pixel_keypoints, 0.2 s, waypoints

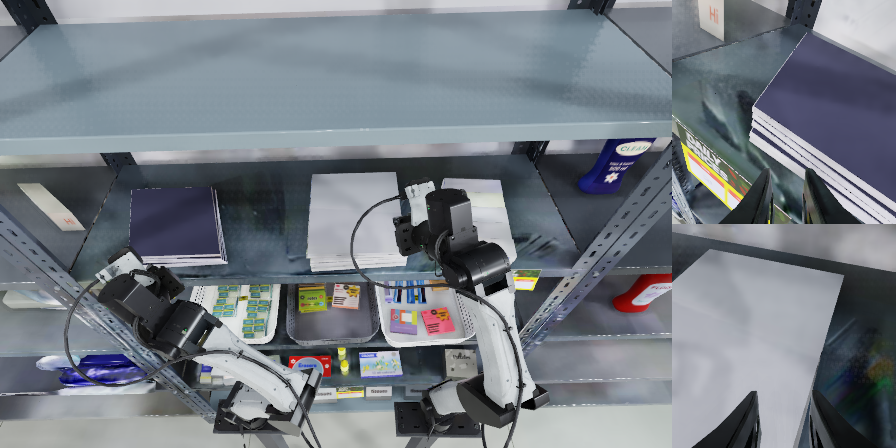R 138 -8 795, -30 -30 90, 93 -29 21, 30. L -383 97 784, -48 -41 78, 78 -60 16, 19. Camera 1093, -2 -64 -77

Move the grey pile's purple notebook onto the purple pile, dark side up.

done
